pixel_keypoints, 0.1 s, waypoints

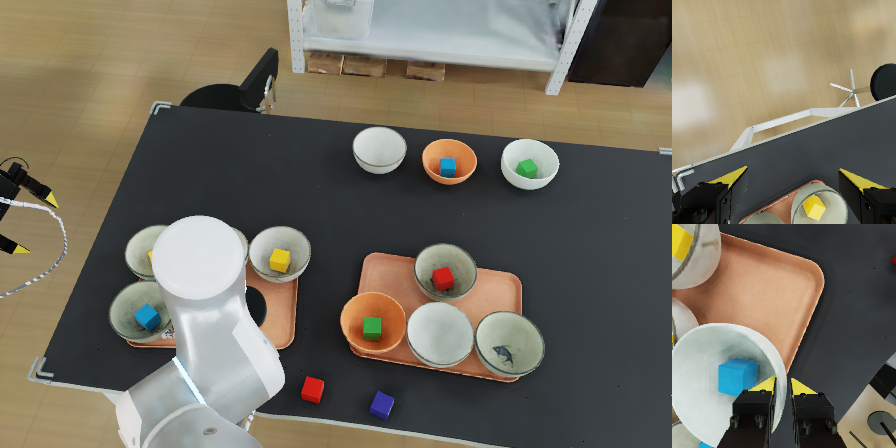R -201 190 939, -9 37 92, 37 88 -32, 9. L -503 1 939, 10 37 93, 37 -88 31, 84. Camera 940, 0 -58 -82

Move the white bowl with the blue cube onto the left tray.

R373651507377655508385691503 L155457500219459501184544499
